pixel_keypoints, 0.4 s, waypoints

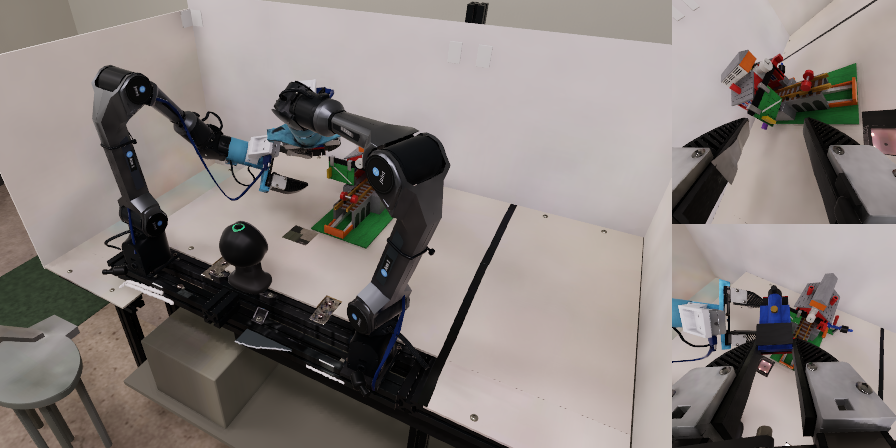R -44 -169 1024, 8 11 99, 99 -7 -8, 40. L -79 -137 1200, 92 22 31, -14 95 -27, 69. Camera 840, 0 -82 -57

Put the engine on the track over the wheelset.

R481408588498434570505437567 L424401500466446499472394501
